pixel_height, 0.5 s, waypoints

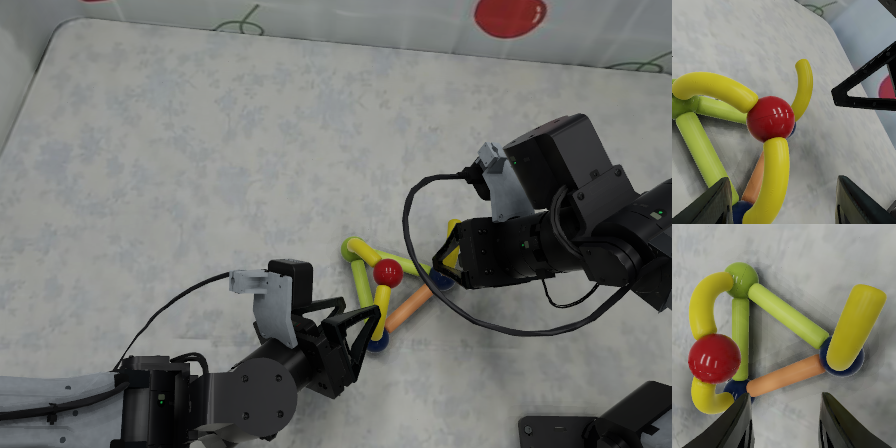R 129 565 208, -48 86 19, 87 43 24, 35. L 14 568 151, 68 37 64, 68 -64 -36, 51. Camera 678, 0 91 41, 100 1 0

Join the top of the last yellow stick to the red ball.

R475266103526513496499 L349302100466505487501
